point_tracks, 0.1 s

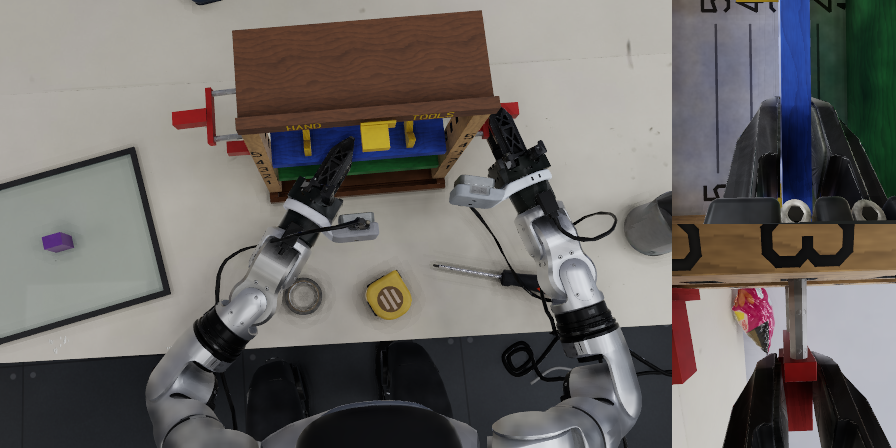R 194 -137 730, -37 -91 16, -1 -17 -99, 16. L 14 -93 723, 50 -85 15, 0 17 99, 13. Camera 831, 0 -17 -99
0: (533.2, 201.4, 0.711)
1: (488.6, 118.7, 0.747)
2: (495.9, 108.5, 0.712)
10: (297.8, 231.5, 0.705)
11: (347.2, 152.1, 0.739)
12: (347.8, 144.1, 0.707)

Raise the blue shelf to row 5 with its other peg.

0: (545.2, 200.1, 0.711)
1: (503.9, 114.4, 0.740)
2: (508.5, 108.6, 0.720)
10: (297.7, 231.6, 0.705)
11: (346.9, 150.5, 0.733)
12: (347.3, 145.7, 0.713)
